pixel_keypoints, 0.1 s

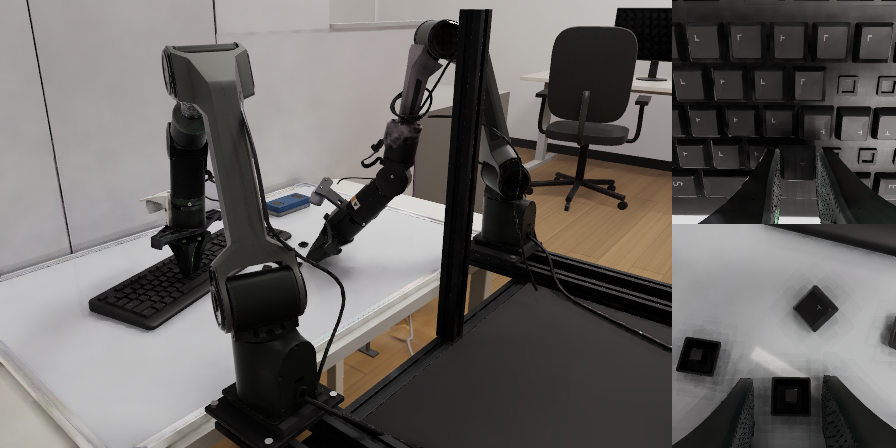R -43 59 1112, -67 64 38, 17 -37 91, 30. L -262 73 998, -7 93 36, 43 -30 85, 15. Camera 480, 0 -93 -36

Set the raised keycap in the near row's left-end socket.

R517484500473551497479533502 L355471501361562498351570503
